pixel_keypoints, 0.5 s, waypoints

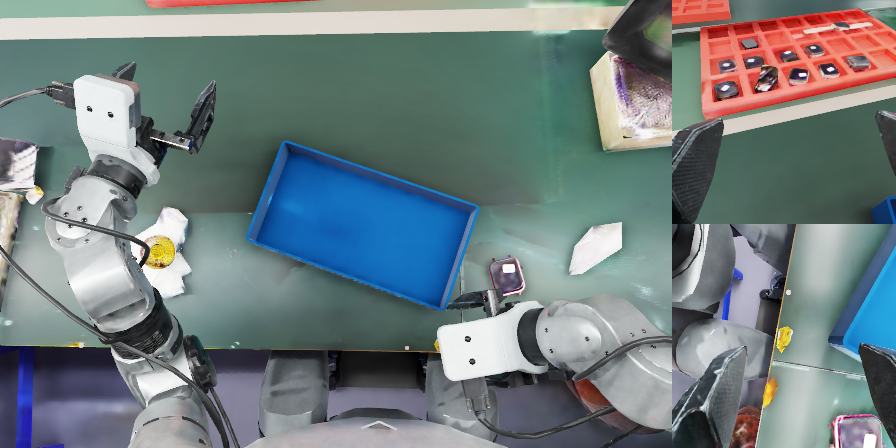R 134 124 601, -46 21 87, -17 -98 14, 61. L -169 -145 568, 30 -86 41, 96 27 -11, 82. Camera 700, -6 -15 -99

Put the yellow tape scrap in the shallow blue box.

R707679503629746500613626503
